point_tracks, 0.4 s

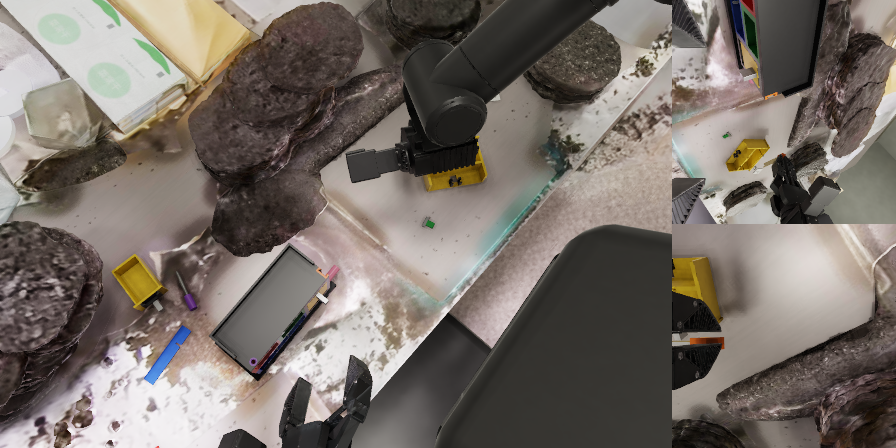R 133 -149 921, -2 -17 99, -21 -96 -17, 12. L -5 198 726, 16 -68 72, 67 -45 -58, 108. Camera 946, 0 -31 -95
0: (420.5, 144.0, 0.802)
1: (409.9, 151.7, 0.923)
2: (406.7, 134.7, 0.918)
10: (316.6, 441.8, 0.640)
11: (363.5, 346.5, 0.689)
12: (304.4, 372.2, 0.763)

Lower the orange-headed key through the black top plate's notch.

0: (419.3, 164.0, 0.767)
1: (398.0, 164.7, 0.886)
2: (398.0, 153.3, 0.882)
10: (316.6, 441.7, 0.640)
11: (363.5, 346.5, 0.689)
12: (304.5, 372.2, 0.763)
